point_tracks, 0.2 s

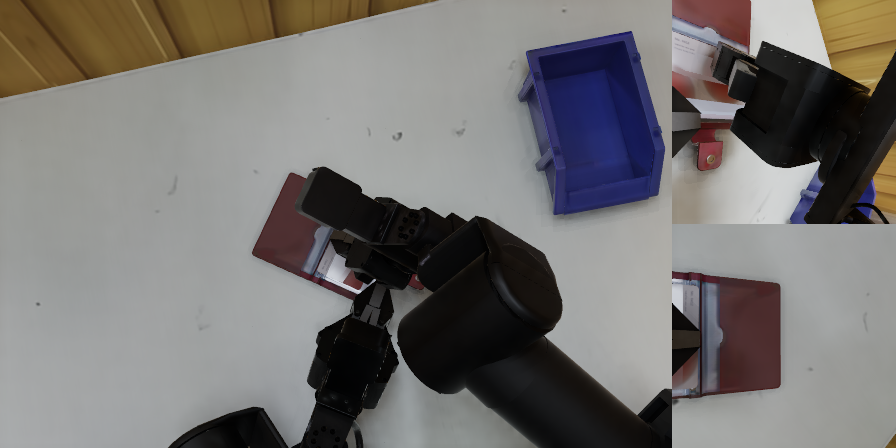R 12 17 936, -43 -3 90, 41 -90 17, 0. L 45 81 922, 30 -68 67, 93 35 -7, 0. Camera 954, 0 -19 -98
0: (400.0, 244.7, 0.828)
1: (343.0, 247.4, 0.934)
2: (350.2, 231.3, 0.938)
10: (344.8, 385.3, 0.841)
11: (385.4, 300.9, 0.921)
12: (368.4, 294.4, 0.922)

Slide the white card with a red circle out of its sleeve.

0: (400.5, 247.0, 0.836)
1: (343.6, 249.9, 0.942)
2: (350.7, 233.9, 0.946)
10: (344.8, 385.5, 0.841)
11: (385.4, 301.0, 0.921)
12: (368.4, 294.5, 0.922)
